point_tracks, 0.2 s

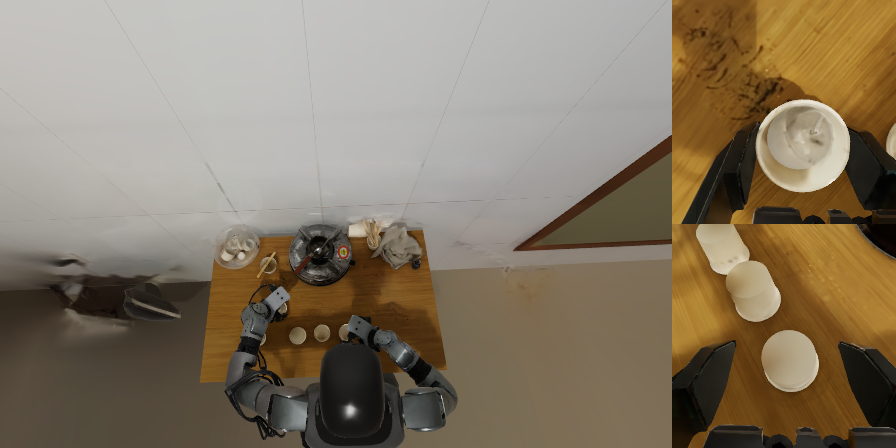R 40 344 1061, -68 4 74, 46 -75 47, 72. L -191 289 1124, 31 13 94, 67 67 -32, 55. Camera 1166, -1 -42 -91
0: (376.9, 338.6, 0.972)
1: (341.9, 343.9, 1.039)
2: (354.6, 318.0, 1.082)
10: (261.5, 312.6, 1.012)
11: (286.9, 316.8, 1.112)
12: (273.3, 300.3, 1.137)

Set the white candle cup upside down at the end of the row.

0: (381.1, 332.8, 0.963)
1: (341.8, 342.0, 1.009)
2: (355.4, 315.0, 1.072)
10: (261.6, 312.8, 1.009)
11: (284.8, 313.9, 1.113)
12: (276.3, 303.7, 1.129)
